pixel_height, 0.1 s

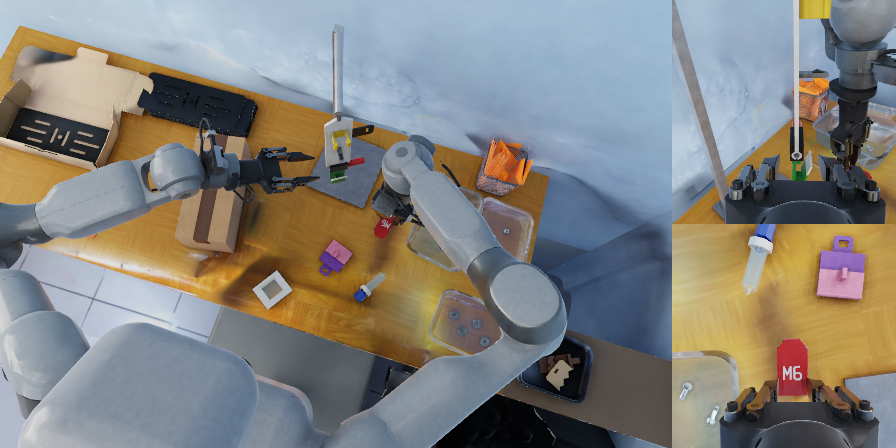R 124 1227 365, -2 100 -5, -86 1 51, 33. L -50 1055 428, 87 44 23, 25 2 -97, 45. Camera 1282, 0 96 28, 100 0 0

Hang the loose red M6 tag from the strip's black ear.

R393205118510504505467 L312168227500500500501
